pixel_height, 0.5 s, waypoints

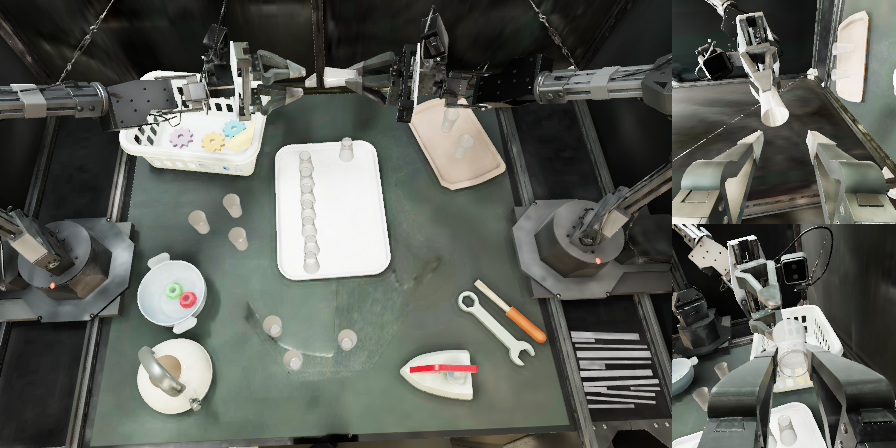R 30 580 530, -99 -1 14, 14 12 98, 25. L -63 591 527, 95 13 29, -14 99 2, 51. Camera 842, 0 91 41, 100 0 0

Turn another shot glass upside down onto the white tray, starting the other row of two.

R402078252468512449494 L267103245514526540501
